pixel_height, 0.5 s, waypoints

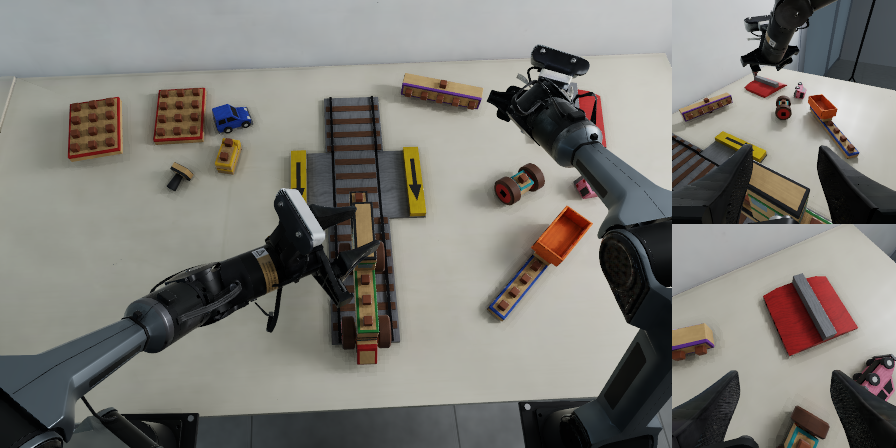R 342 685 533, 37 75 55, 86 -6 -50, 75. L 27 617 287, 83 25 49, 50 1 -86, 55. Camera 827, 0 90 43, 100 0 0

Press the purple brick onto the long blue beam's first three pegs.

R442083117535474492501 L358231210500500500501
